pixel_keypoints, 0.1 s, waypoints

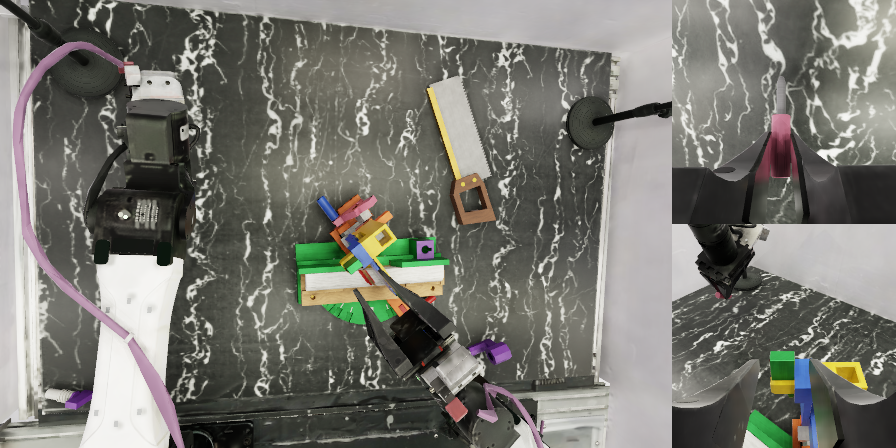R 53 89 520, -58 -77 -27, 78 -62 9, 39. L -270 -91 581, -43 -48 76, 90 -13 42, 13. Camera 723, 18 6 -98

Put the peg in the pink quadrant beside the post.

R585685500522618502555577501 L314484453343437479330431493
